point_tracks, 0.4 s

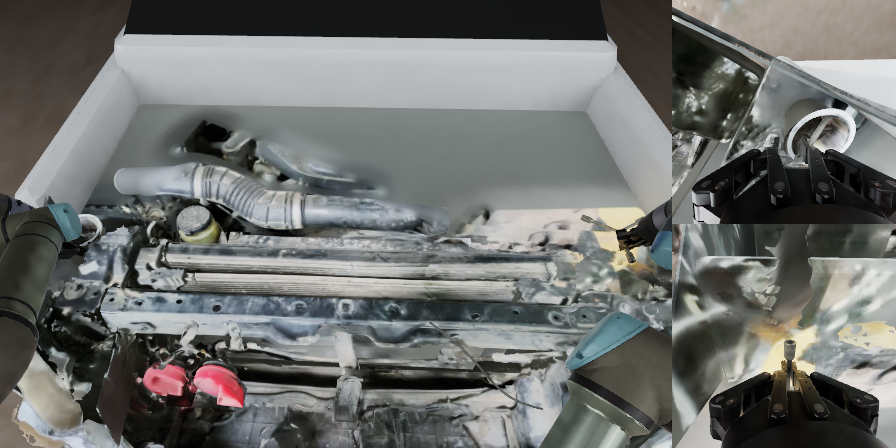R 755 56 1187, 1 36 93, -100 -3 2, 9. L -629 51 1117, 29 35 89, -50 -74 45, 36. Camera 953, 0 -66 -75
0: (654.9, 229.3, 1.075)
1: (631.0, 245.7, 1.187)
2: (619.7, 245.4, 1.187)
10: (37.2, 228.0, 1.010)
11: (77.0, 236.2, 1.129)
12: (82.7, 253.5, 1.104)

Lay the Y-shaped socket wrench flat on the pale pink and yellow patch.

0: (653.8, 231.1, 1.079)
1: (636.4, 247.5, 1.190)
2: (612.5, 246.9, 1.191)
10: (40.7, 232.0, 1.020)
11: (81.3, 245.2, 1.132)
12: (83.3, 251.4, 1.123)
